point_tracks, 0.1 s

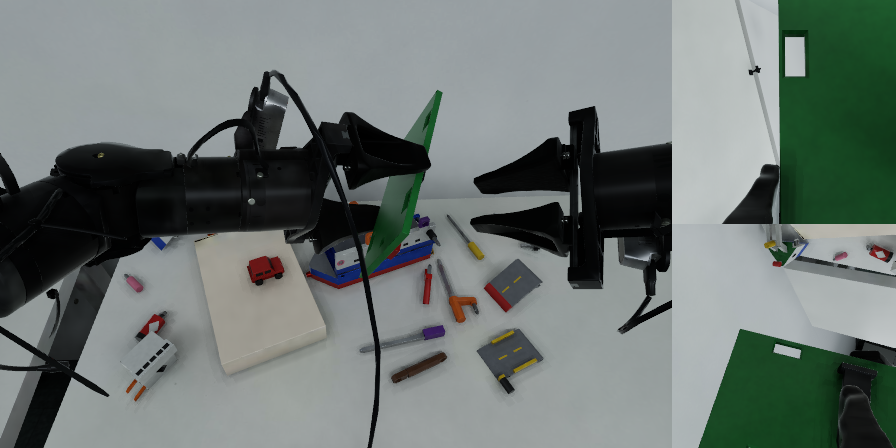R 133 -17 359, -78 7 62, -21 91 -37, 31. L 46 -29 362, 93 -5 37, 30 -48 -83, 86. Camera 585, -3 -68 -73
0: (668.7, 187.1, 0.285)
1: (492.7, 178.7, 0.368)
2: (488.5, 231.8, 0.349)
10: (250.0, 192.8, 0.318)
11: (417.1, 152.4, 0.318)
12: (366.9, 219.5, 0.405)

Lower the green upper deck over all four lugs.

0: (656.5, 175.8, 0.287)
1: (481.3, 170.7, 0.366)
2: (476.5, 220.7, 0.342)
10: (250.0, 192.7, 0.318)
11: (405.4, 167.7, 0.335)
12: (374.9, 208.7, 0.388)
